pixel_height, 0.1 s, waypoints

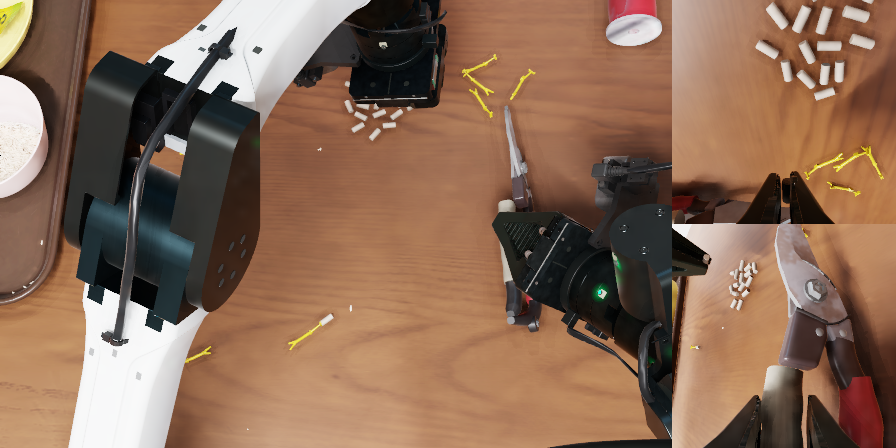R 67 828 313, -57 48 66, 62 78 -4, 20. L -9 802 434, 18 98 -4, 13 2 99, 4. Camera 868, -9 93 36, 99 10 0

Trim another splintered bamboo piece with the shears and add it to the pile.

R506215070499506515480 L376081066503503506497
